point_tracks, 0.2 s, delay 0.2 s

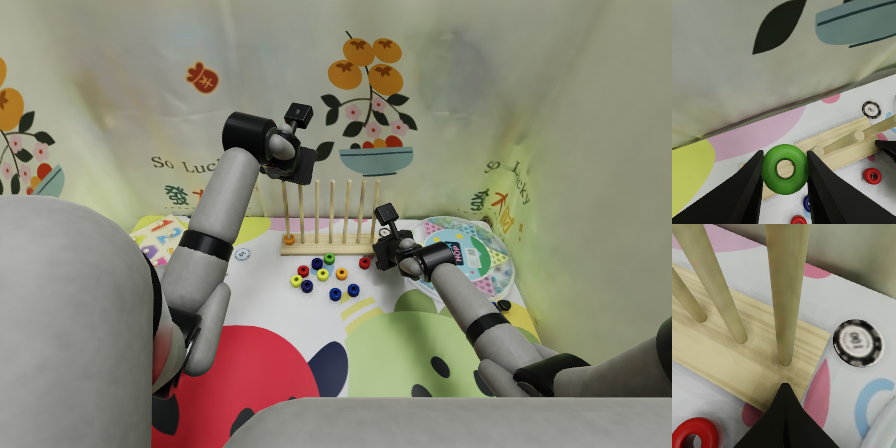R 108 59 846, -36 -2 93, 88 -34 33, 0. L -69 -113 704, 25 4 97, 93 26 -25, 27. Base. Camera 667, 1 -70 -71
0: (404.3, 251.6, 0.734)
1: (375.1, 248.4, 0.843)
2: (381.7, 245.5, 0.850)
10: (280.4, 157.7, 0.588)
11: (313.6, 173.1, 0.699)
12: (293.7, 168.3, 0.710)
base: (0.000, 0.000, 0.000)

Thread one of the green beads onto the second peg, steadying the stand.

0: (404.6, 253.6, 0.735)
1: (375.4, 250.4, 0.844)
2: (382.0, 247.6, 0.850)
10: (278.0, 158.9, 0.592)
11: (309.8, 173.5, 0.704)
12: (292.1, 169.2, 0.714)
